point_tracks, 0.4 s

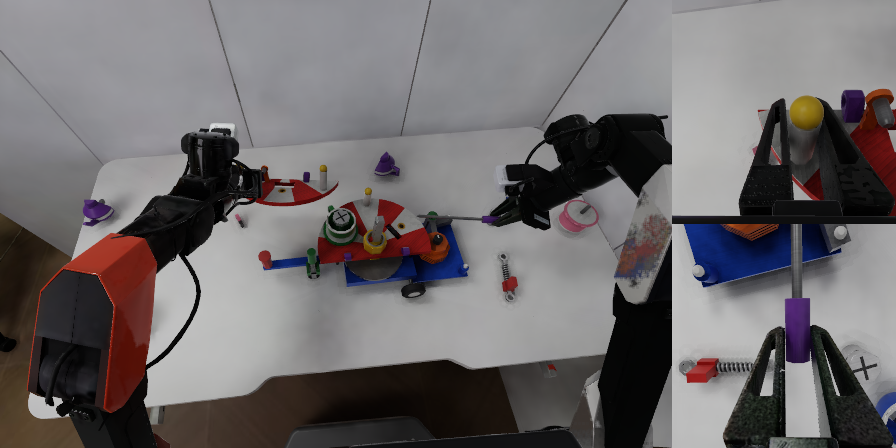R 316 -12 675, -46 41 78, 9 -86 50, 13. L -184 -96 675, 3 -38 92, 100 4 -2, 14. Camera 688, 0 -51 -86
0: (556.0, 187.8, 0.581)
1: (498.3, 225.4, 0.667)
2: (495.7, 211.0, 0.684)
10: (221.5, 193.5, 0.564)
11: (250.8, 175.5, 0.675)
12: (233.5, 175.0, 0.676)

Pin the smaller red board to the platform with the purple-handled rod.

0: (548.6, 208.8, 0.582)
1: (491.7, 245.5, 0.662)
2: (488.3, 236.4, 0.672)
10: (255.1, 199.4, 0.453)
11: (276.2, 173.8, 0.562)
12: (263.9, 173.9, 0.562)
